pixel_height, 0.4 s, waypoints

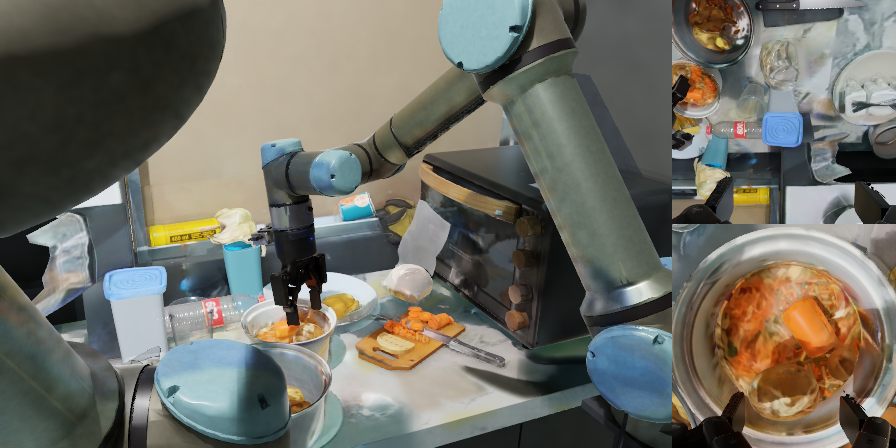R -57 537 991, 12 98 -12, 52 4 85, 72. L -293 118 787, -17 88 44, -94 -1 -35, 87. Camera 645, 0 34 94, 100 0 0

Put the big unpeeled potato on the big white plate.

R307339062497505499501
